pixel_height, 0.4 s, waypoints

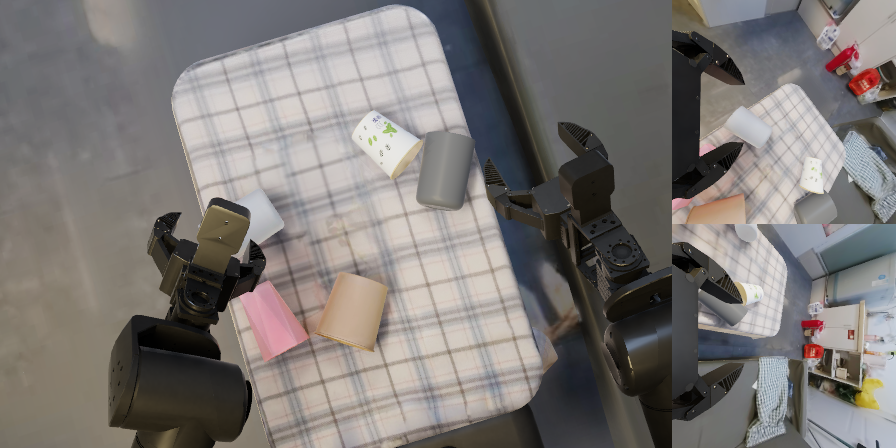R 231 994 193, -35 57 75, 90 -3 44, 94. L -162 1040 82, -1 85 53, 91 22 -34, 94. Camera 1169, 0 100 9, 100 0 0

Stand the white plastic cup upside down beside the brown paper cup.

L245219094462538523488
